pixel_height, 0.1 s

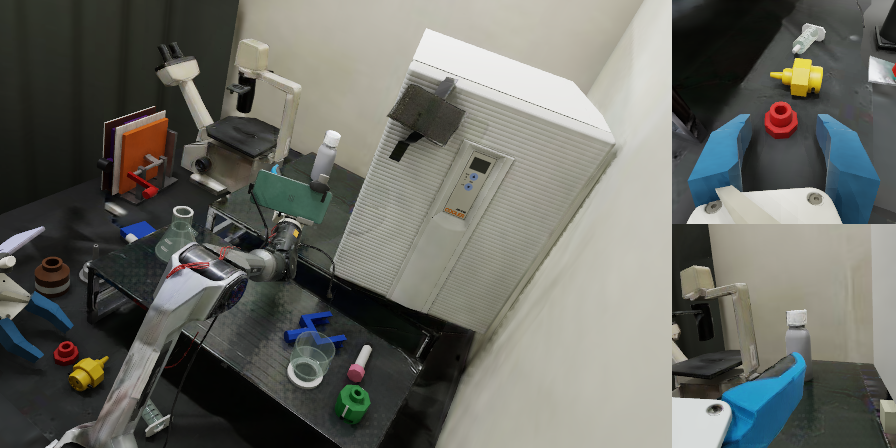R 59 511 1000, 1 -18 98, 99 13 1, 97. L -308 747 604, 85 50 -18, -21 0 -98, 61. Camera 786, 15 51 85, 96 -29 0

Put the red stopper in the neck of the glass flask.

R297180275500500500501 L052341033499498501501
